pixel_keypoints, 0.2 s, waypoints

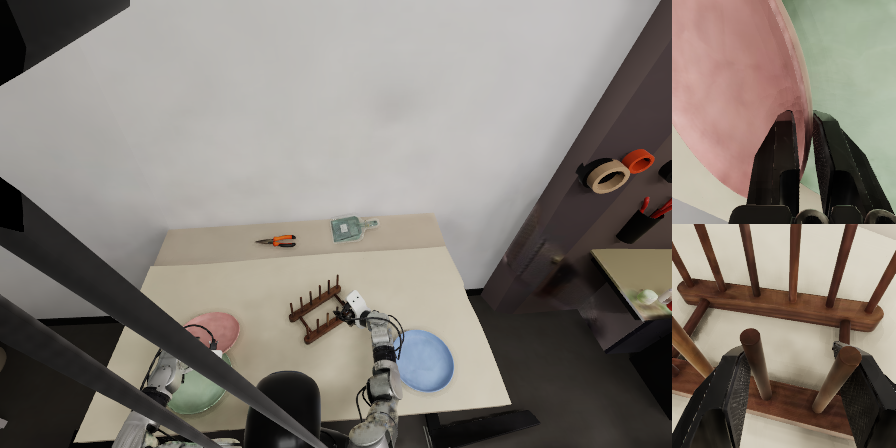R 14 276 1067, -68 -10 73, 67 -51 55, 44. L -395 395 941, -5 39 92, 2 92 -39, 6. Camera 1020, 2 -70 -71

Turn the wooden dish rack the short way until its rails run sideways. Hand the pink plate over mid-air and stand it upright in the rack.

R531645498500634502510619494 L350701498365706500366697497
